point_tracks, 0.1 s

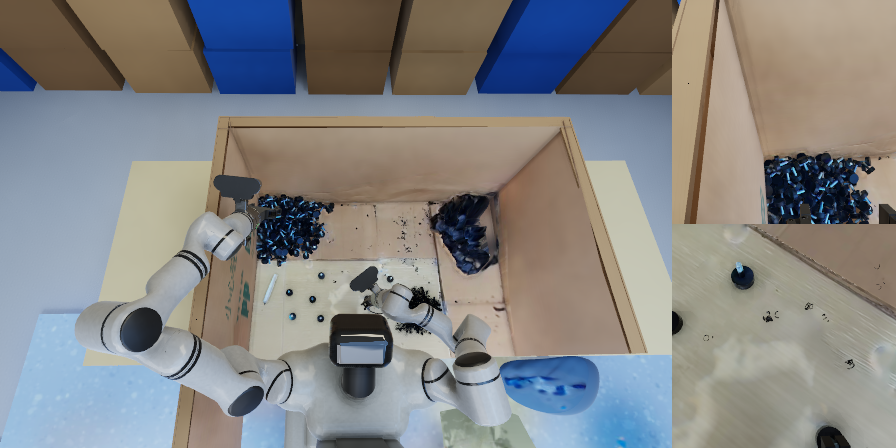R 116 265 1200, -14 21 97, 79 -56 24, 4. L -198 -43 939, 5 -22 97, 99 11 -3, 62. Camera 1237, 2 -37 -93
0: (377.8, 299.2, 1.084)
1: (366.3, 301.2, 1.197)
2: (371.6, 296.9, 1.203)
10: (251.7, 217.1, 0.822)
11: (279.0, 210.1, 0.938)
12: (249.7, 206.9, 0.940)

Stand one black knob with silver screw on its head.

0: (378.1, 299.0, 1.078)
1: (367.0, 300.6, 1.192)
2: (371.4, 297.1, 1.196)
10: (251.7, 217.1, 0.822)
11: (279.1, 210.0, 0.938)
12: (249.7, 206.9, 0.940)
